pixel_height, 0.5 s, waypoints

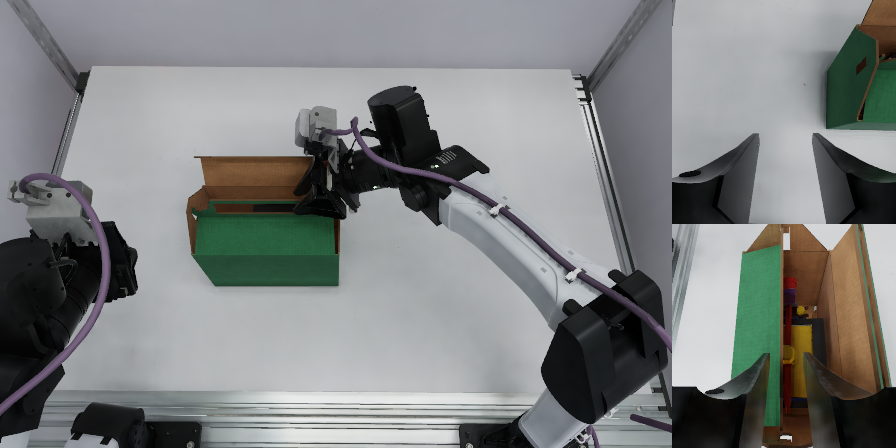R -48 631 331, -93 37 -2, 0 5 100, 30. L -305 626 237, -3 53 85, 100 0 3, 40. Camera 860, 0 91 42, 100 0 0

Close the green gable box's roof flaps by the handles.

R307188269500499494501 L114257234500500500501
